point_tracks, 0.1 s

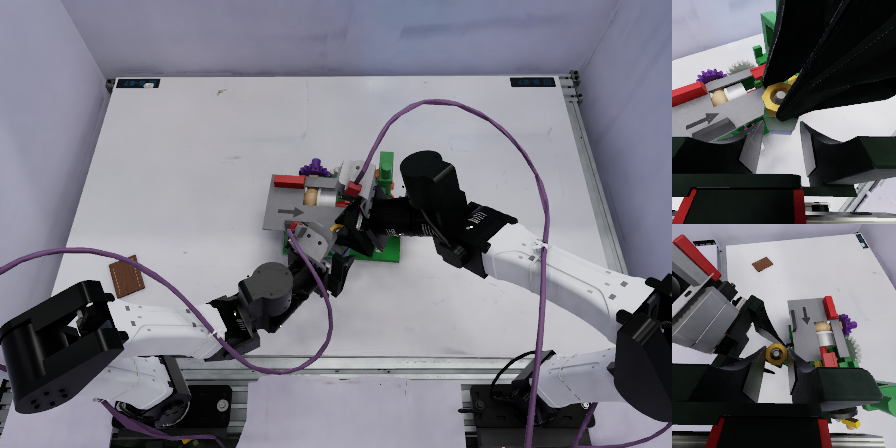R 2 9 841, -89 0 45, 23 -86 45, 30. L 4 44 902, 60 -62 51, 80 51 -33, 52. Camera 955, -2 -48 -88
0: (407.2, 229.8, 0.787)
1: (333.5, 243.0, 0.830)
2: (340.5, 216.4, 0.853)
10: (294.3, 296.2, 0.841)
11: (355.2, 260.0, 0.890)
12: (322.4, 238.4, 0.914)

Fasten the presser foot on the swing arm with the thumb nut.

0: (407.1, 227.7, 0.785)
1: (334.9, 232.6, 0.834)
2: (337.7, 221.7, 0.843)
10: (292.3, 300.5, 0.843)
11: (352.7, 266.0, 0.897)
12: (320.0, 244.2, 0.920)
